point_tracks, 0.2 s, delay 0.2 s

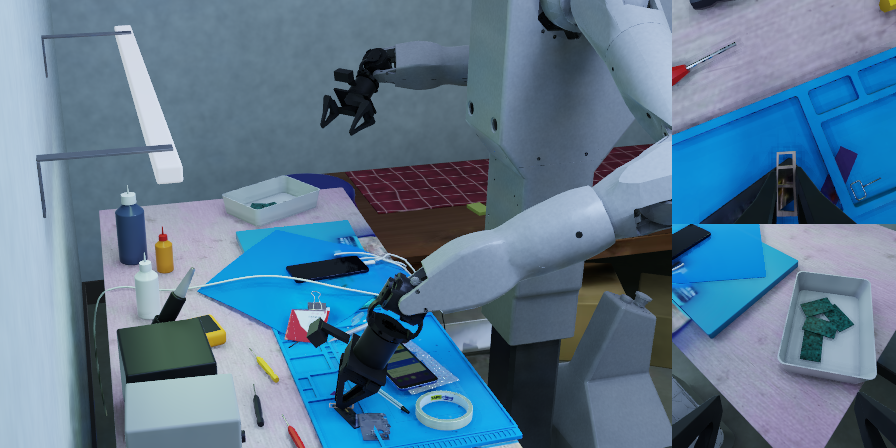R 5 -236 2390, -48 78 -40, -81 -23 54, 82. L 10 280 1569, -47 80 38, 10 -38 92, 12. Camera 888, 0 -92 -39
0: (361.5, 91.1, 2.438)
1: (355.5, 130.5, 2.363)
2: (321.2, 123.1, 2.417)
10: (378.5, 342.9, 1.523)
11: (343.1, 394.2, 1.584)
12: (341.3, 405.0, 1.554)

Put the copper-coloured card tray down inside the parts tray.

0: (361.5, 91.0, 2.438)
1: (355.5, 130.4, 2.362)
2: (321.3, 123.1, 2.417)
10: (379.6, 332.9, 1.520)
11: (344.0, 386.5, 1.575)
12: (342.8, 393.2, 1.557)
